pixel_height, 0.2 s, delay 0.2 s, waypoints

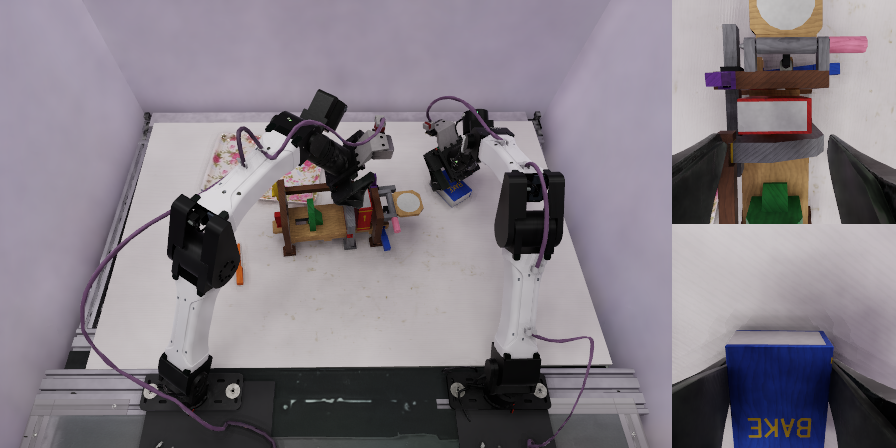R 288 931 714, -28 87 41, 83 0 56, 62. L 51 772 570, 70 71 8, 13 -2 -99, 76. Camera 952, 0 85 53, 100 0 0

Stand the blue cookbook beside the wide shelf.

R445180020500500500459 L358188178501500500501
